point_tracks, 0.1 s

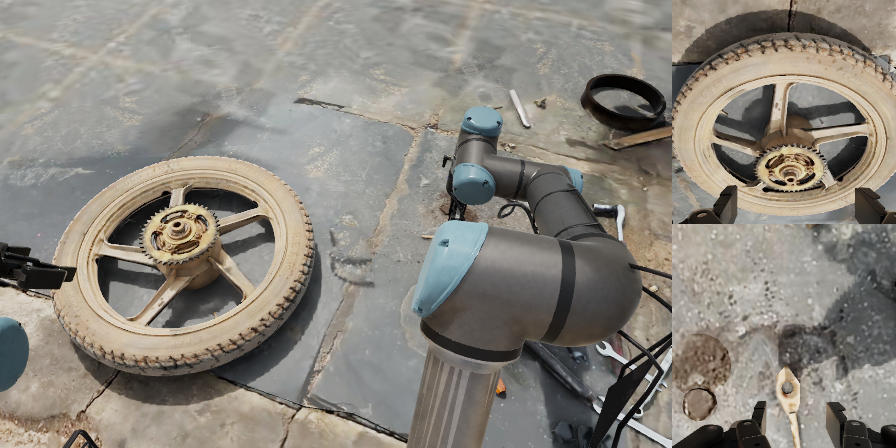R 283 -3 1152, 0 63 78, -26 75 -61, 50. L -445 62 739, 22 11 97, -92 -31 25, 87. Camera 966, 0 -63 -78
0: (462.7, 188.6, 1.059)
1: (453.8, 212.0, 1.174)
2: (450.7, 233.6, 1.131)
10: (-23.3, 261.4, 0.622)
11: (24.5, 252.8, 0.752)
12: (77.4, 275.7, 0.725)

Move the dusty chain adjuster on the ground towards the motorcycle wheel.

0: (463.7, 187.7, 1.059)
1: (454.9, 211.1, 1.174)
2: (451.8, 232.6, 1.132)
10: (-23.4, 261.3, 0.622)
11: (24.4, 252.7, 0.752)
12: (77.3, 275.6, 0.725)
